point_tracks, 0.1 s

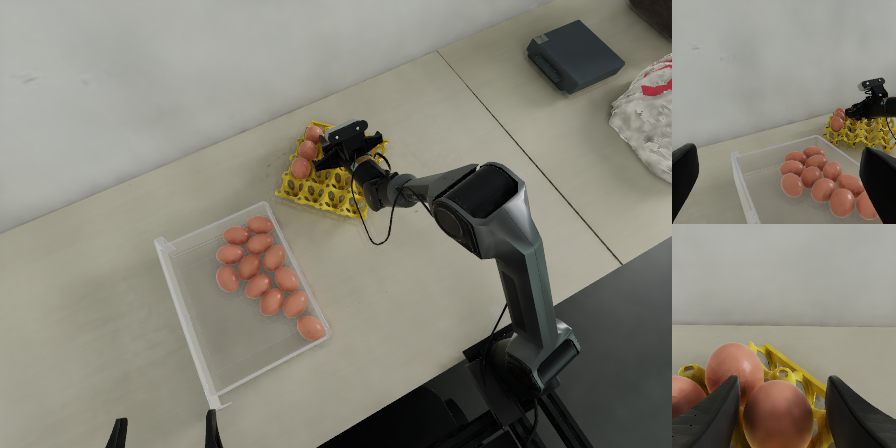R -4 -202 831, -43 -64 64, 89 -43 16, 51. L -210 250 449, -8 -91 40, 99 -3 12, 99. Camera 755, -1 -39 -92
0: (358.6, 163.6, 0.754)
1: (320.1, 141.6, 0.825)
2: (347.9, 129.5, 0.837)
10: (154.6, 549.5, 0.401)
11: (215.8, 421.2, 0.457)
12: (114.7, 431.1, 0.442)

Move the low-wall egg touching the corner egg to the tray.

0: (358.6, 163.6, 0.754)
1: (318.9, 142.1, 0.825)
2: (349.1, 129.0, 0.837)
10: (154.5, 549.6, 0.401)
11: (215.6, 421.3, 0.456)
12: (114.6, 431.2, 0.442)
